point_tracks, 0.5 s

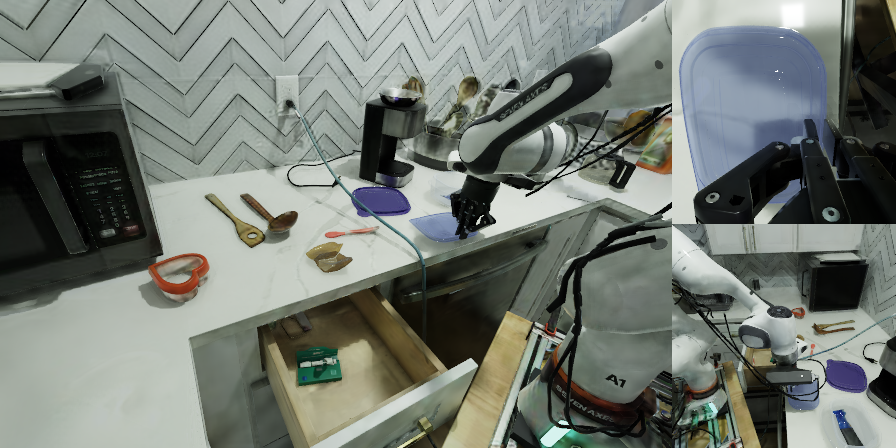R 318 23 820, -9 80 59, 39 57 -72, 12. Camera 468, 5 -84 -54
0: (478.3, 192.4, 0.749)
1: (457.7, 229.4, 0.832)
2: (466.3, 237.0, 0.809)

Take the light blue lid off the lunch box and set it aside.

0: (475.1, 194.6, 0.755)
1: (456.7, 232.3, 0.834)
2: (461.9, 237.2, 0.820)
